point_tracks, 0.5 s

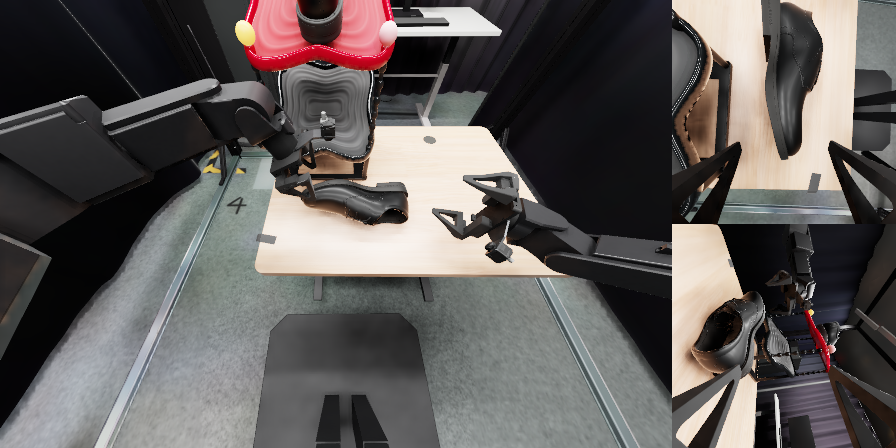R 236 -53 384, -92 -39 10, 12 -52 -84, 99. L -57 -101 430, 43 48 76, 5 83 -55, 99. Base. Camera 449, 0 -51 -86
0: (511.2, 220.6, 0.372)
1: (435.2, 214.5, 0.434)
2: (473.2, 176.7, 0.334)
10: (275.5, 135.9, 0.338)
11: (310.6, 199.6, 0.397)
12: (311.8, 162.6, 0.462)
base: (0.000, 0.000, 0.000)

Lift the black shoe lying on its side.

0: (512.3, 221.0, 0.372)
1: (435.9, 215.1, 0.435)
2: (474.4, 177.0, 0.334)
10: (278.9, 136.5, 0.336)
11: (313.2, 200.9, 0.394)
12: (314.9, 163.2, 0.460)
